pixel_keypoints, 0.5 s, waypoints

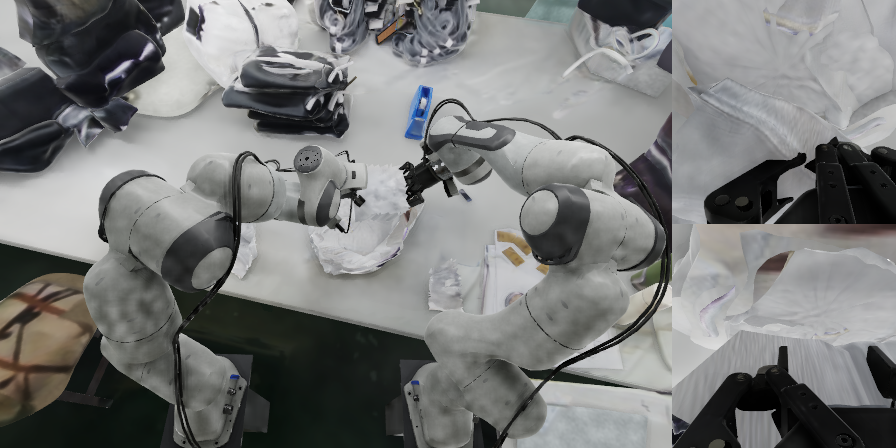R 168 -83 1153, -69 45 57, 13 85 -51, 62. L 58 -84 1138, 35 17 92, -65 -67 37, 0. Camera 1104, 1 -50 -87

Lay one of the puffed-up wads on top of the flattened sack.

R593437510558455503564483508 L524463516533471514538478514
